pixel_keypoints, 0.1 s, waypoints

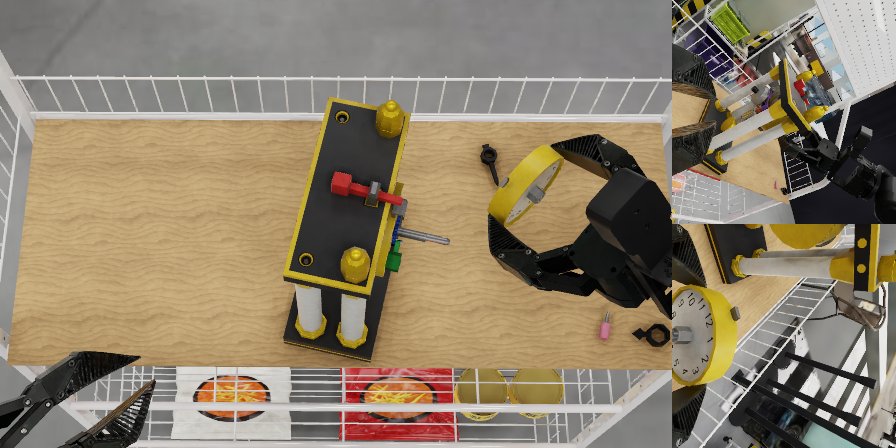R 168 -40 988, -53 -44 72, 67 -74 5, 81. L -162 122 850, 76 -51 40, 50 86 14, 20. Camera 1025, 0 -35 -94

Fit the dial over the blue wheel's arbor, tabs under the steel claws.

R774528483650498479686419482 L165856501313762501283692500
